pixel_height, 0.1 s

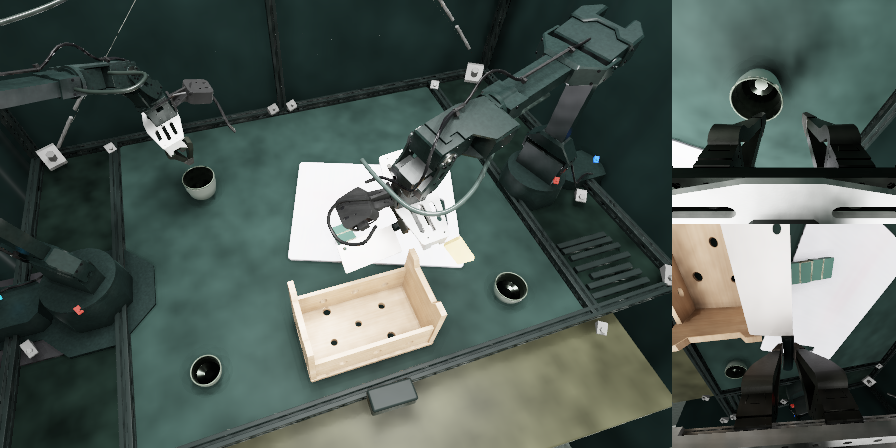R 114 541 401, -1 98 19, -36 -18 91, 12. L -309 609 631, 20 97 13, -52 -1 86, 40. Camera 705, 0 81 59, 100 -1 0

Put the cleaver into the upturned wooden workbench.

R399234168501498501488 L185153096500500500499
